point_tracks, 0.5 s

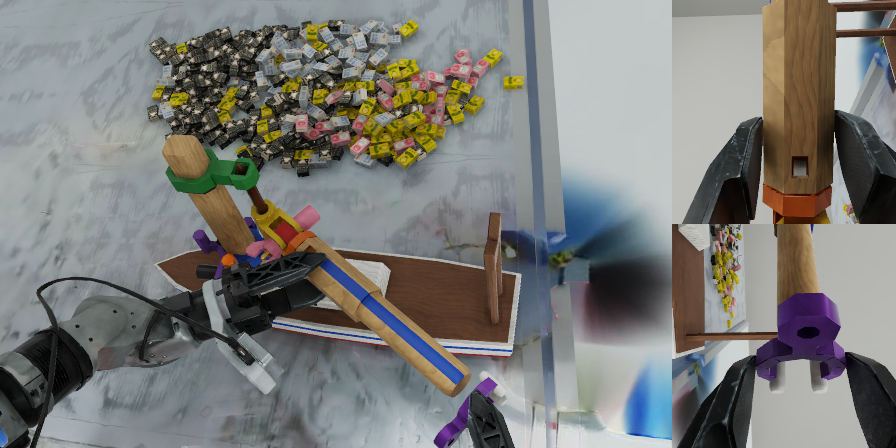R 118 154 562, -22 -81 54, -21 -50 -84, 47. L -15 46 662, 94 -34 -3, 21 52 82, 36. Camera 717, -21 -55 -81
0: (535.5, 571.4, 0.497)
1: (481.7, 422.9, 0.591)
2: (478.9, 400.5, 0.534)
10: (204.7, 314.2, 0.665)
11: (327.4, 285.1, 0.685)
12: (314.0, 258.0, 0.639)

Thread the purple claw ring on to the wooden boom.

0: (531.0, 565.8, 0.500)
1: (476.4, 411.7, 0.574)
2: (475.1, 403.9, 0.554)
10: (204.9, 314.3, 0.665)
11: (323.6, 276.9, 0.670)
12: (318.8, 267.3, 0.654)
